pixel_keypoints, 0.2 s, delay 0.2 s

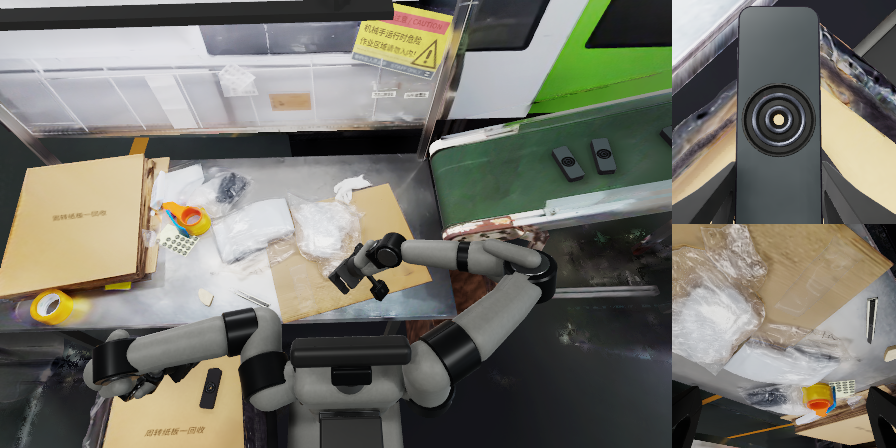R 25 131 1090, -33 21 92, -64 66 -38, 89. L -438 404 1183, 36 9 93, 74 57 -35, 43. Camera 1290, -1 -51 -86

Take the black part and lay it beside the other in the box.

R525562499522547501496591498 L318738491350721502344715488
